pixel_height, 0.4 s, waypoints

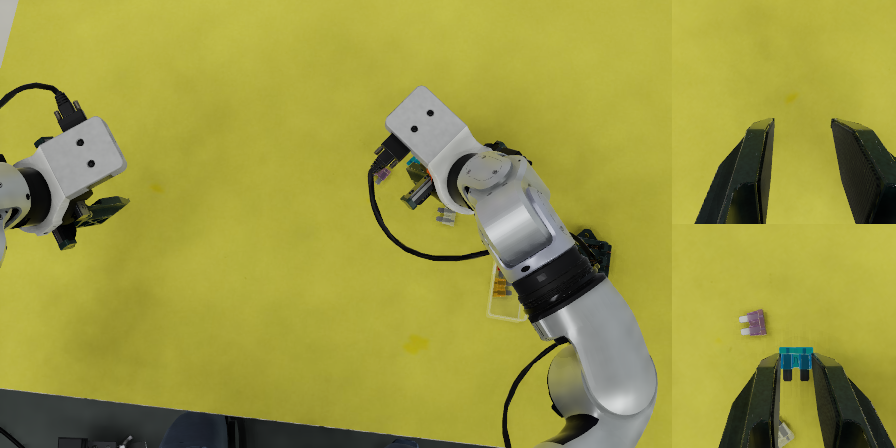R 84 947 268, -35 85 40, 70 -4 71, 17. L -208 897 231, 47 83 30, 48 4 -88, 31. Camera 992, 0 98 21, 100 0 0

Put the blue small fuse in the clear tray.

R485230058484455475483 L112186094500500500501
